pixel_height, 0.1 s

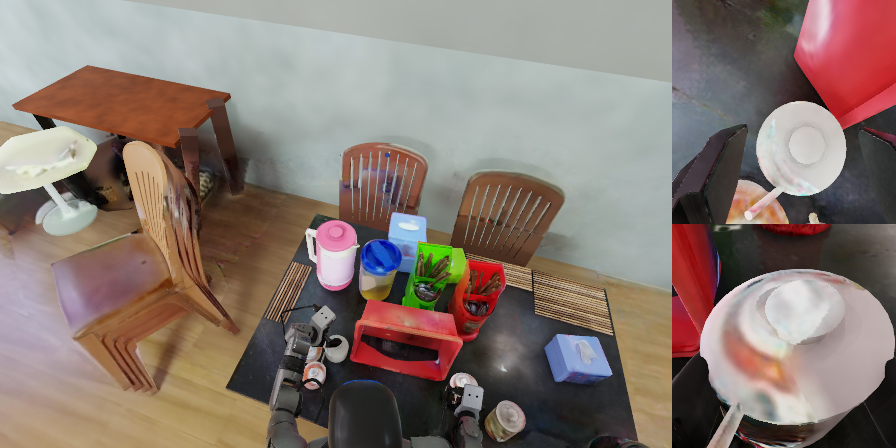R 406 1114 349, 20 44 88, 98 0 -22, 65. L 15 1041 481, 62 71 34, 62 -18 -77, 61. Camera 1151, 2 74 67, 100 -2 0

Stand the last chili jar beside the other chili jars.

R460388034500499500488 L334328120496479477489
